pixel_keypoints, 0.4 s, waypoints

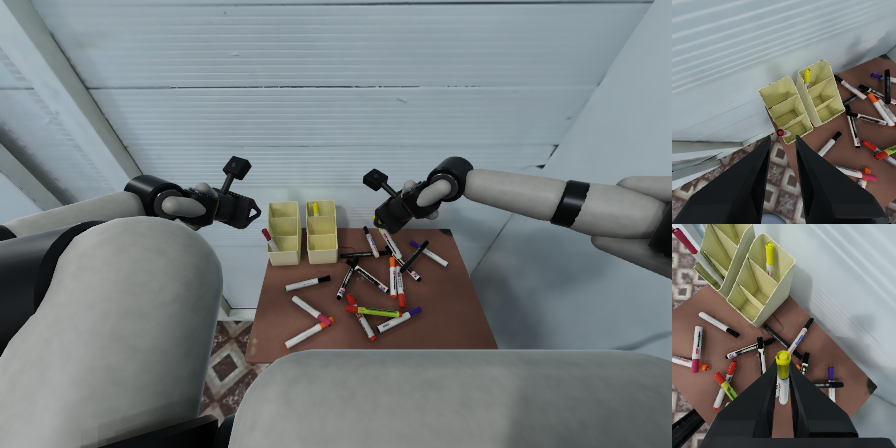R 111 -5 652, -36 30 89, 69 -55 46, 14. L -205 -31 624, 31 3 95, 90 31 -31, 29. Base. Camera 651, 0 -70 -72

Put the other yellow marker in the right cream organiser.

R532425511507431523513426508 L380474498426486497408476501 B500500500
